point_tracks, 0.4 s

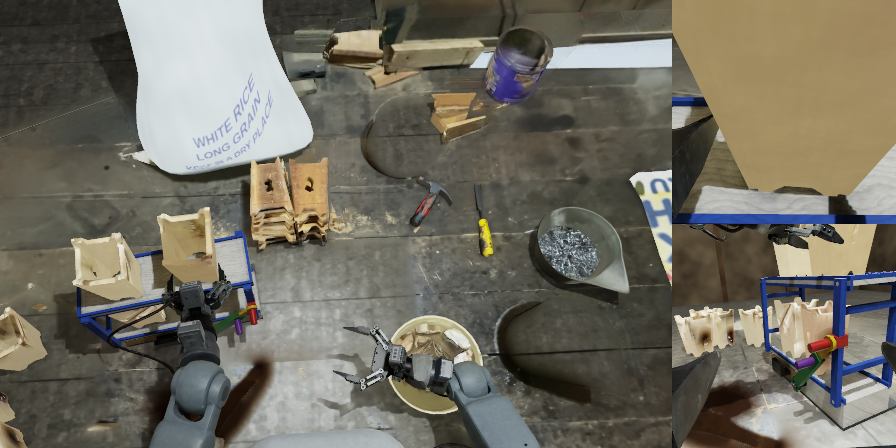R 7 278 1233, -97 -25 3, 24 -88 42, 98. L -305 96 1215, -21 -68 70, 98 -19 11, 97. Camera 1494, 1 -43 -90
0: (391.4, 363.3, 1.229)
1: (332.4, 375.5, 1.208)
2: (345.3, 323.9, 1.257)
10: (198.2, 311.6, 1.131)
11: (223.0, 262.9, 1.221)
12: (169.5, 273.3, 1.209)

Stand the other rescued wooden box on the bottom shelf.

0: (391.5, 363.3, 1.229)
1: (332.5, 375.4, 1.208)
2: (345.4, 323.8, 1.257)
10: (199.0, 346.3, 1.070)
11: (225.7, 292.3, 1.161)
12: (168.0, 303.8, 1.148)
